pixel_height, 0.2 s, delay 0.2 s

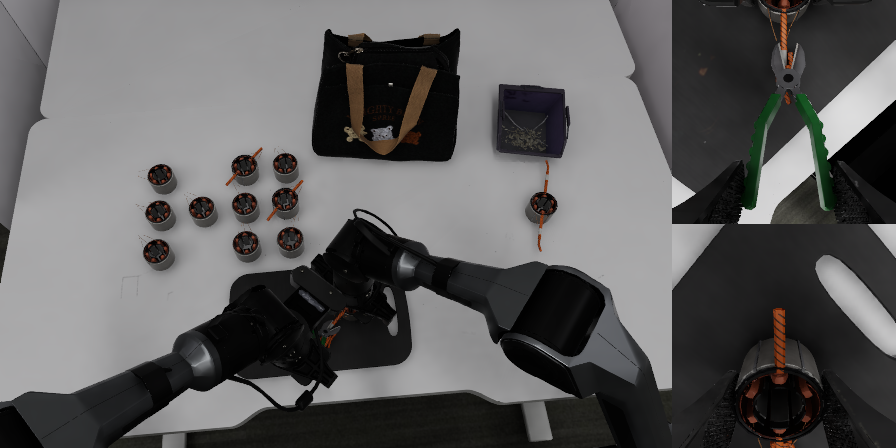R 13 863 283, -1 100 1, 77 1 -64, 46. L -63 789 187, 9 99 9, 77 -1 -64, 48. Camera 897, -1 90 44, 100 1 0

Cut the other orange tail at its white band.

R352303035500500500455 L297354103499500501498
